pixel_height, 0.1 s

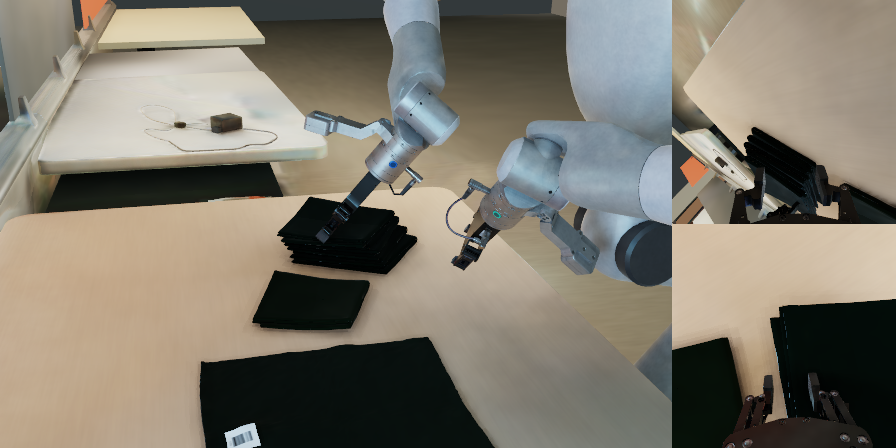R -11 473 1124, -58 79 19, 32 0 95, 35. L 198 458 1023, -17 68 71, -41 61 -68, 50. Camera 545, 0 38 92, 100 0 0

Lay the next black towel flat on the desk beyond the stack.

R329232065500500500501 L467245088500500500501
